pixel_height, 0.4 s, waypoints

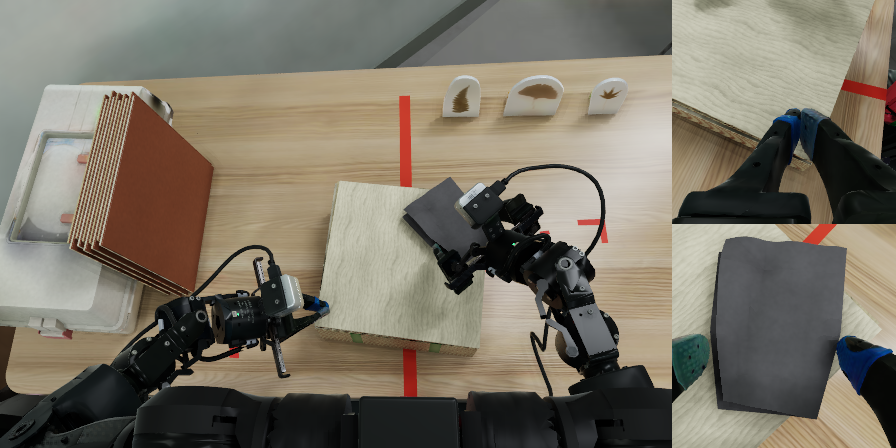R 96 812 313, -47 68 56, 77 1 63, 82. L -103 808 200, 82 53 23, 26 1 -97, 0. Camera 928, -10 92 38, 99 11 0

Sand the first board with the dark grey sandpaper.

R475209120501495502468 L324309120
